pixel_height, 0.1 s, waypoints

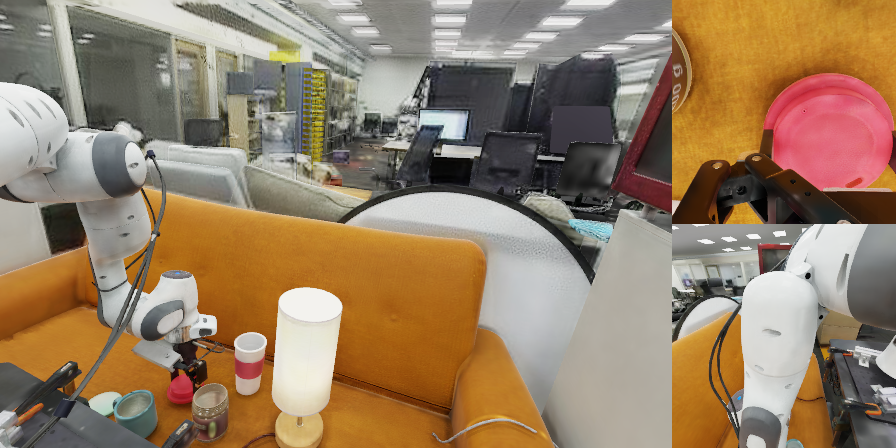R -375 766 723, -1 100 -6, -90 2 44, 80. Camera 800, 2 34 94, 100 -6 0

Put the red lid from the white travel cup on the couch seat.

R186386026501505502460
